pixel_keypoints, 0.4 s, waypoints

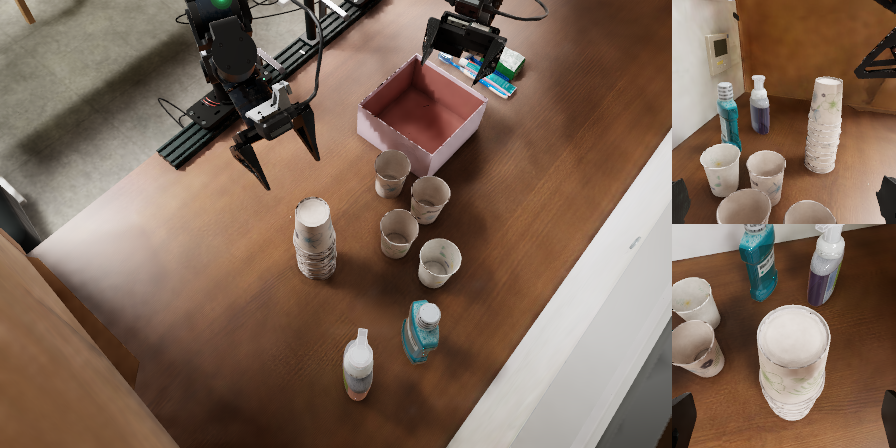R -69 -83 750, 46 86 24, -81 51 -27, 86. L 193 -263 834, -45 80 -40, -89 -41 18, 91. Camera 871, 0 -46 -89

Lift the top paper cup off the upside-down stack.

R414311496482395492426443493 L637201500582250500645286499
